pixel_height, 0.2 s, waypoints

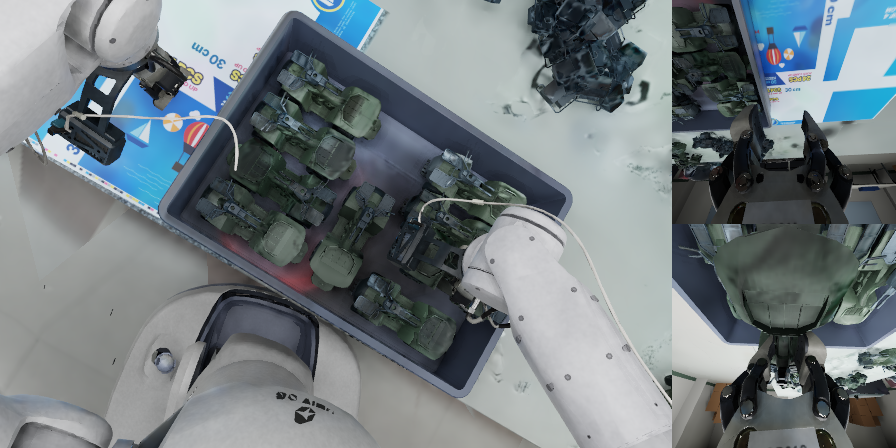R 302 769 -29, 15 98 -9, 51 0 86, 27. L -141 679 226, 0 100 4, -84 -2 55, 54. Camera 956, 14 99 6, 99 -14 0

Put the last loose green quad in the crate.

R456278151500501500473 L152078277500500500501
